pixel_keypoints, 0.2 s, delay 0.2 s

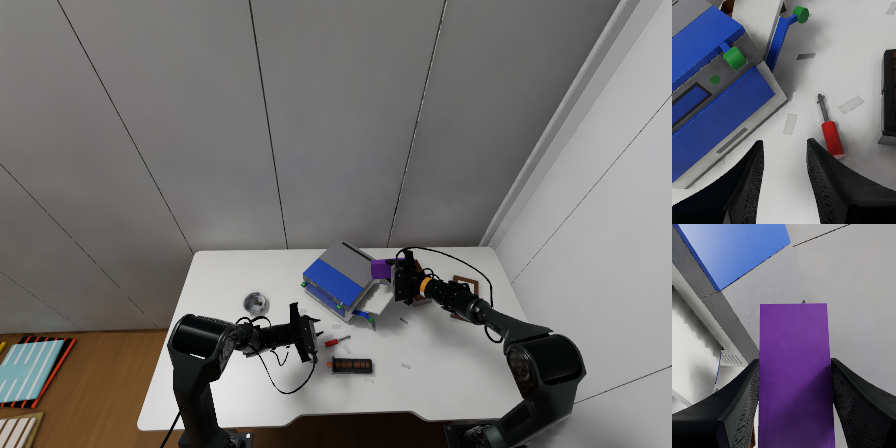R 165 141 930, -58 -18 80, -7 -96 -27, 50. L -54 313 927, 69 8 72, 27 90 -35, 31. Camera 985, 2 -67 -74

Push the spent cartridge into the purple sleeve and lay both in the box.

R585589500554583499553555502 L450693511485722455486689480
